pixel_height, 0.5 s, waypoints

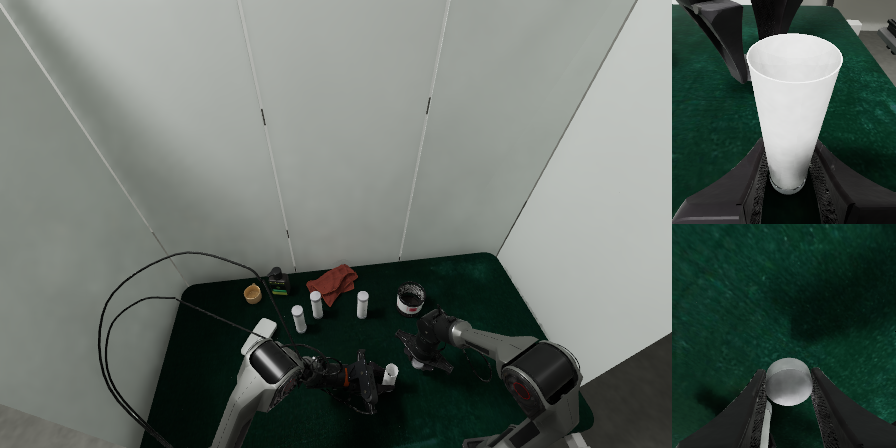R 210 908 336, -1 100 0, 77 0 -64, 34. L 119 929 291, 90 43 10, 12 -1 -99, 31. Camera 975, -2 71 70, 100 3 0

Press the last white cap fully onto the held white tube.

R409357162497550508466 L388381046500500500469
